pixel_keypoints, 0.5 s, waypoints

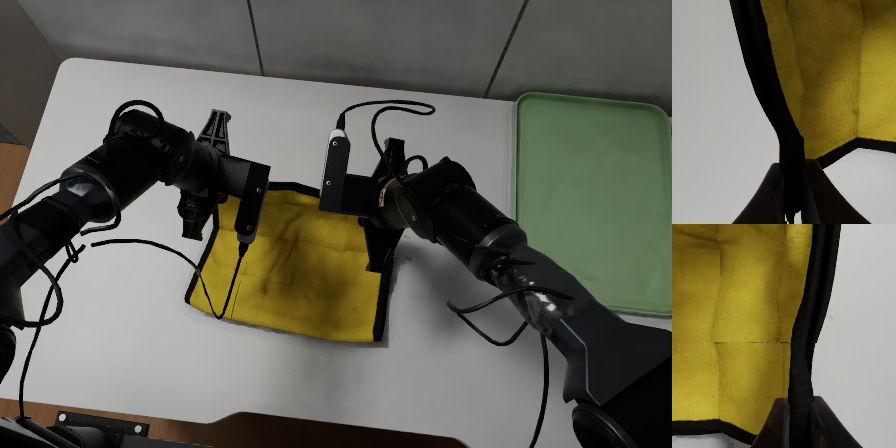R 42 -21 765, -24 2 97, 15 -99 5, 9. L -151 -53 783, 13 10 99, -22 97 -7, 9. Camera 867, 0 -35 -94

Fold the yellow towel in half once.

R548552476521555482524532481 L344495467376512474379491472
